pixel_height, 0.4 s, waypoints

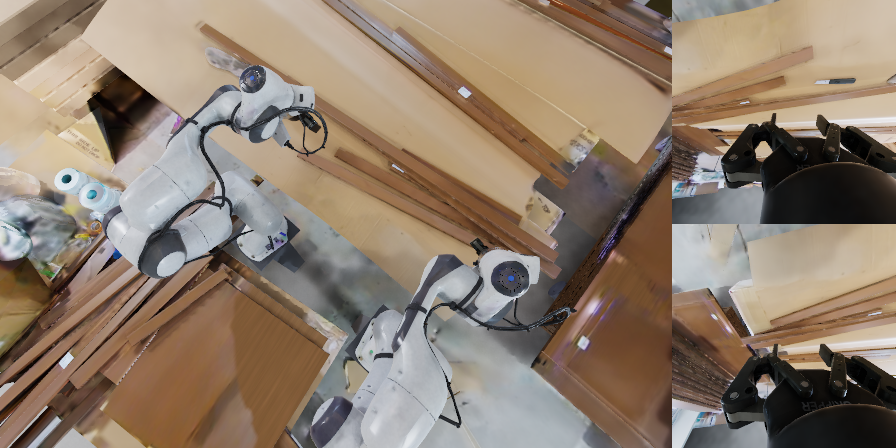R 459 902 129, 35 90 25, -61 2 79, 73. L -83 906 594, 32 91 27, -64 0 76, 73. Camera 1602, 0 97 25, 100 0 0

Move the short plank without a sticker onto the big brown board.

R446224603493556520499 L320135605492556518496
